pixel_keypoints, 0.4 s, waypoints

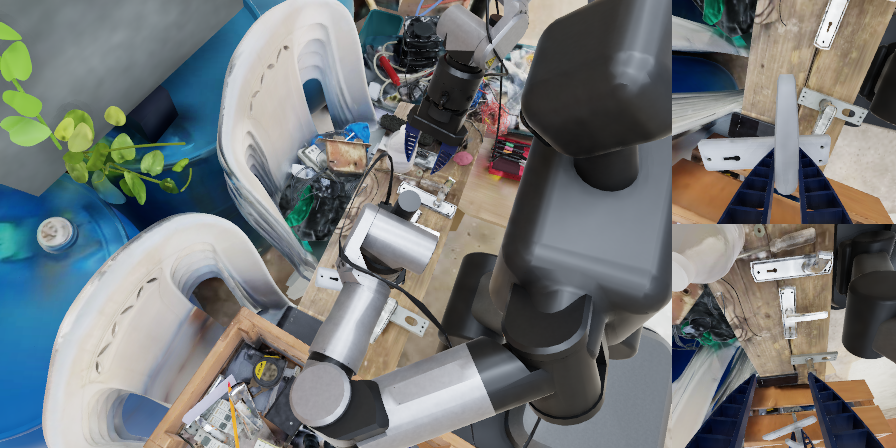R 177 -126 1224, -20 68 71, 84 49 -24, 51. L 57 104 1132, -8 30 95, 98 17 3, 19. Camera 1295, 0 -38 -92

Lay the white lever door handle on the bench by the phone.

R603341500569397501601423499 L552539617550570602543563605
